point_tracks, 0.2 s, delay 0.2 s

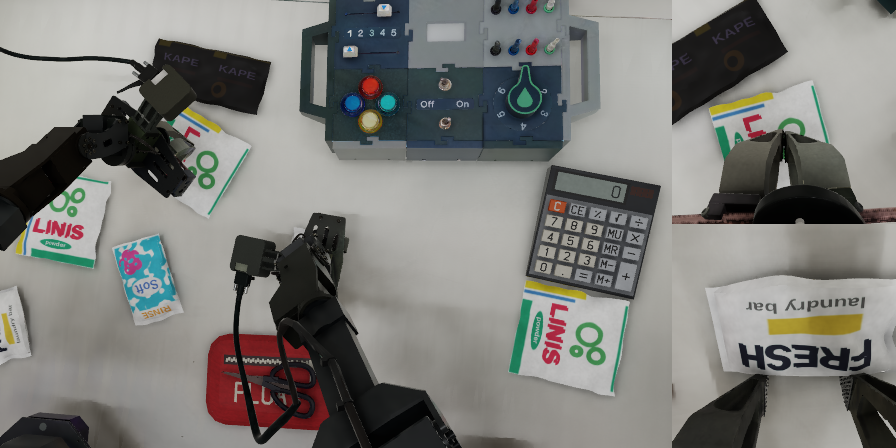R -10 69 845, 13 9 99, 21 -98 6, 46. L -212 -108 832, 35 -11 93, 67 72 -17, 0. Camera 860, -13 -10 -99
0: (316.0, 270.6, 0.727)
1: (324.7, 293.5, 0.843)
2: (334.0, 248.9, 0.847)
10: (130.6, 147.3, 0.721)
11: (192.0, 153.2, 0.831)
12: (183.2, 143.4, 0.834)

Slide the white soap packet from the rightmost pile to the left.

0: (266.3, 256.8, 0.727)
1: (280.7, 280.3, 0.845)
2: (289.9, 235.5, 0.848)
10: (130.6, 147.4, 0.721)
11: (192.0, 153.4, 0.831)
12: (183.2, 143.6, 0.834)
